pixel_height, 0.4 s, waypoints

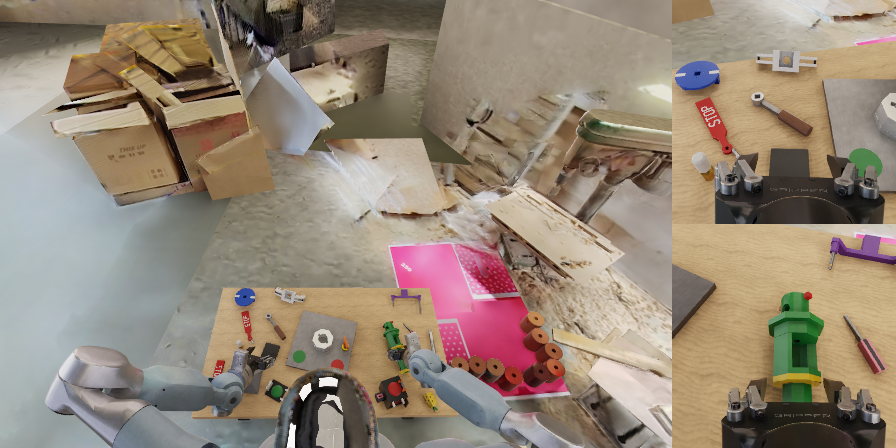R 268 1298 530, -11 85 52, 97 -3 24, 63. L -235 1225 490, 17 71 68, 97 0 -25, 76. Camera 1676, 2 74 68, 100 -2 0

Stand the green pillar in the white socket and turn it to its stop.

R397348380500500499469 L265350452500501499501
